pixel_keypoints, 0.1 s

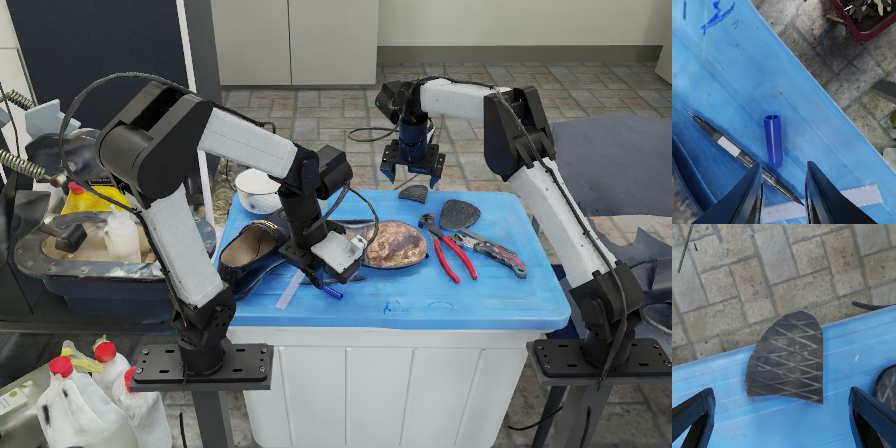R 170 -98 1287, 10 59 80, 96 16 -23, 84. L -20 92 1008, 23 78 59, -67 56 -49, 28. Camera 702, 0 -82 -57

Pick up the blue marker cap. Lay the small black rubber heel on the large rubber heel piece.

R578391514554441514599450514 L479511516489598521505573517
